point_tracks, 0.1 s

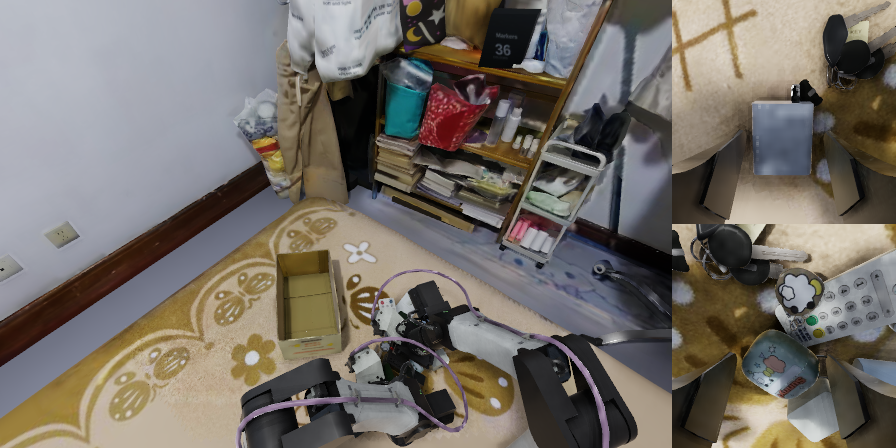R 173 328 848, -40 52 75, 37 -66 66, 82. L 65 395 786, -34 7 94, 87 -36 34, 72. Camera 866, -1 -70 -72
0: (439.2, 348.0, 0.757)
1: (403.0, 381.3, 0.814)
2: (413.0, 342.2, 0.881)
10: (391.2, 427.4, 0.673)
11: (382.2, 391.1, 0.802)
12: (347.2, 413.1, 0.770)

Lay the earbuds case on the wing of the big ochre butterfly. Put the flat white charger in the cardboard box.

0: (439.2, 348.0, 0.757)
1: (405.1, 373.1, 0.827)
2: (411.1, 349.5, 0.868)
10: (391.2, 427.4, 0.673)
11: (374.9, 395.6, 0.795)
12: (354.9, 408.2, 0.777)
